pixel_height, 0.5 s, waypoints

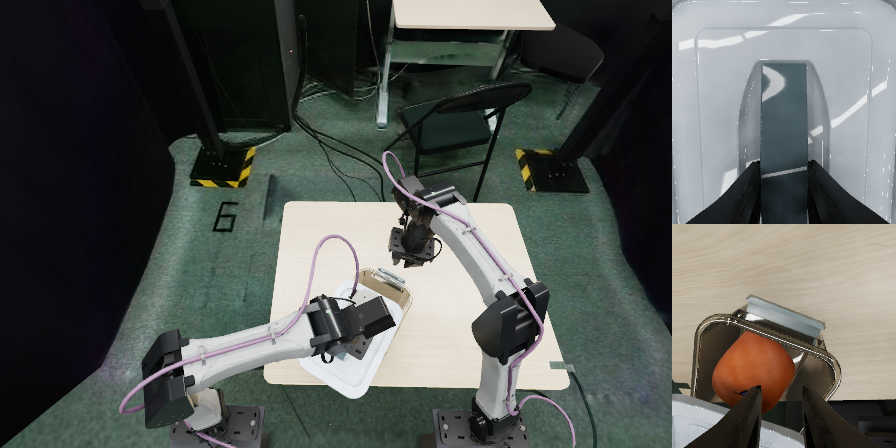R 160 757 414, -16 99 -3, 97 15 -21, 22. L 36 781 249, 18 93 32, 86 1 -51, 24. Camera 969, 0 82 57, 100 0 0

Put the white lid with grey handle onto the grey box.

R403257208506466518499 L366312186499504500476
